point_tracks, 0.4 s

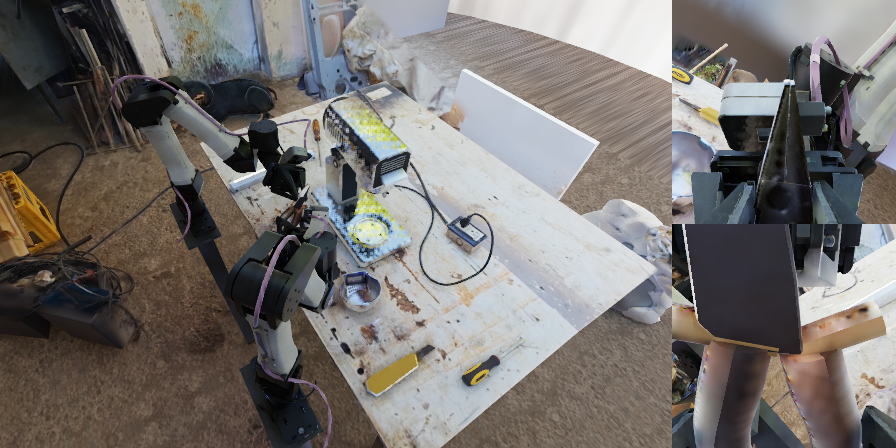R -113 -7 874, -51 -64 57, 74 0 67, 65. L -90 -66 839, 51 67 -54, -73 1 -68, 23. Camera 841, 0 -65 -76
0: (313.8, 254.1, 0.806)
1: (276.8, 221.1, 0.846)
2: (304.5, 221.5, 0.903)
10: (278.1, 167.9, 0.904)
11: (291.8, 196.2, 0.824)
12: (305.9, 197.0, 0.853)

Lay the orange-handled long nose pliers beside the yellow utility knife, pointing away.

0: (314.3, 256.0, 0.801)
1: (283.8, 223.0, 0.854)
2: (298.1, 222.9, 0.883)
10: (277.1, 167.0, 0.909)
11: (287.0, 194.6, 0.821)
12: (309.1, 195.8, 0.867)
